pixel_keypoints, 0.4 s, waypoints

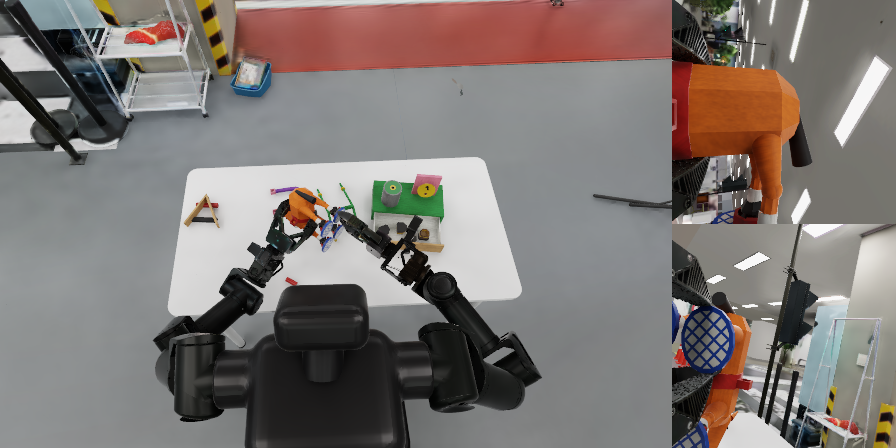R 8 -22 1123, -79 -57 23, 8 29 96, 62. L -87 -64 1186, 56 -83 -1, 79 54 -29, 72. Camera 1280, 0 -47 -88

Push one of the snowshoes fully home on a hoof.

R537523496503484517503492481 L450517500478476505465462495
